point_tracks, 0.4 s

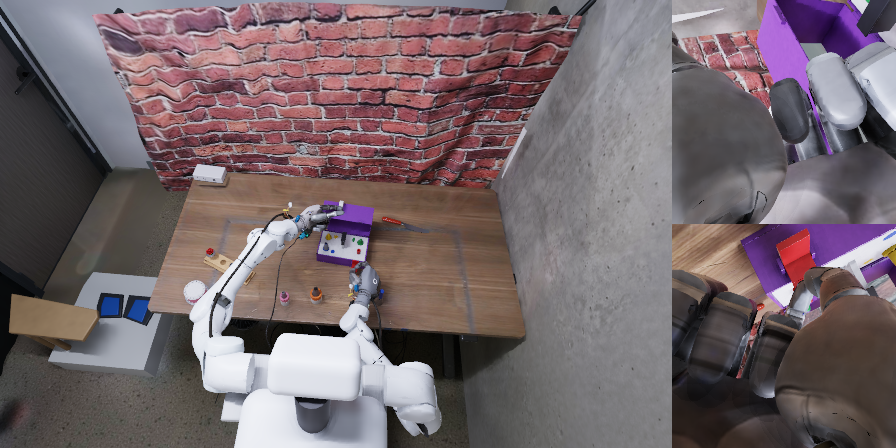R 74 170 1526, -39 -16 91, -86 41 -30, 0, tips -50 -161 227, -51 -164 227, -28 -144 134, -8 -148 132, 10 -153 129. L 20 -35 1463, 98 18 6, -3 -13 99, 95, tips -80 113 217, -84 227 215, -32 146 134, -10 144 129, 6 152 117. Camera 1440, 2 -56 -83
0: (368.8, 275.5, 1.417)
1: (356.8, 265.8, 1.529)
2: (352.5, 268.0, 1.523)
3: (-0.050, -0.161, 0.227)
4: (-0.051, -0.164, 0.227)
5: (-0.028, -0.144, 0.134)
6: (-0.008, -0.148, 0.132)
7: (0.010, -0.153, 0.129)
10: (310.1, 209.1, 1.456)
11: (340.5, 213.3, 1.520)
12: (341.9, 216.5, 1.406)
13: (-0.080, 0.113, 0.217)
14: (-0.084, 0.227, 0.215)
15: (-0.032, 0.146, 0.134)
16: (-0.010, 0.144, 0.129)
17: (0.006, 0.152, 0.117)

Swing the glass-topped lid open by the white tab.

0: (368.7, 274.9, 1.414)
1: (356.7, 265.0, 1.526)
2: (352.4, 267.2, 1.520)
10: (313.1, 203.4, 1.483)
11: (342.4, 207.8, 1.550)
12: (344.6, 211.4, 1.436)
